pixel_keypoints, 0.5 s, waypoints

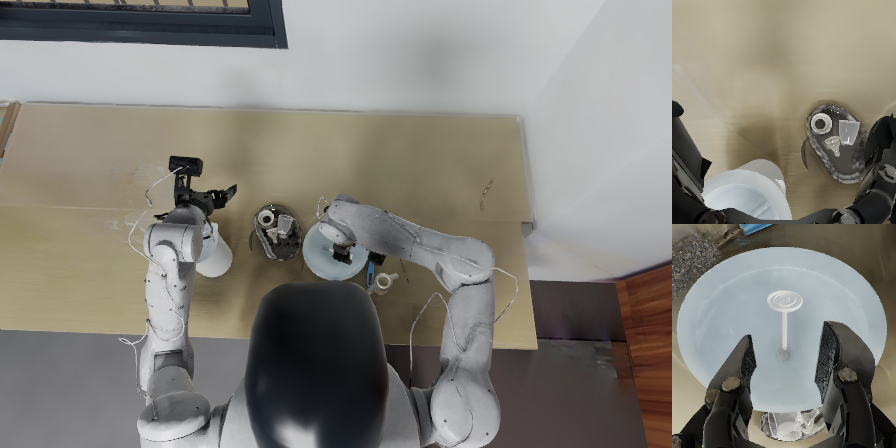R 35 84 1222, 11 40 91, -48 82 -30, 47. L -322 -99 1050, 5 -56 83, 100 6 -1, 120. Camera 1273, 0 -34 -94

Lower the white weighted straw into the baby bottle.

R518529539516537537506560536
